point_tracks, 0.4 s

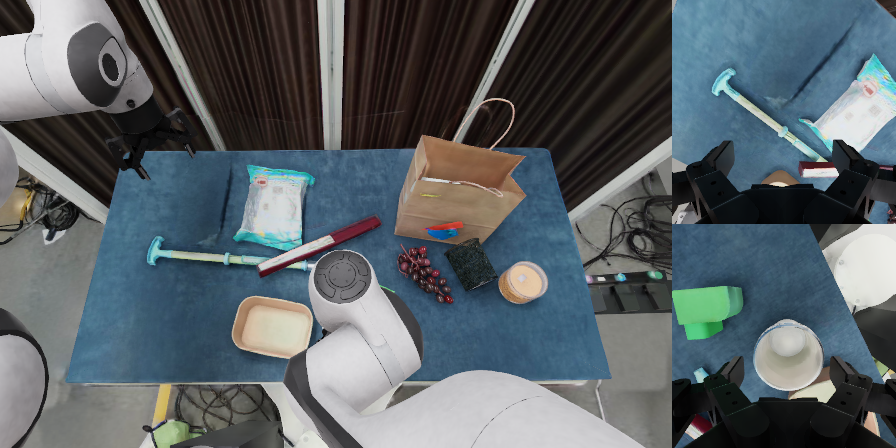R 9 195 740, 0 41 91, -49 79 -36, 77. L -325 -116 727, 8 57 82, 81 -51 28, 85. Camera 872, -1 -41 -91
0: (340.8, 310.5, 0.631)
1: (352.0, 301.4, 0.758)
2: (328.1, 344.9, 0.723)
10: (137.5, 114.2, 0.629)
11: (193.7, 151.8, 0.742)
12: (143.1, 177.1, 0.712)

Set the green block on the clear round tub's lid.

0: (347.2, 306.7, 0.629)
1: (357.2, 297.9, 0.756)
2: (333.9, 341.6, 0.722)
10: (137.5, 114.3, 0.629)
11: (193.7, 151.9, 0.742)
12: (143.1, 177.1, 0.712)
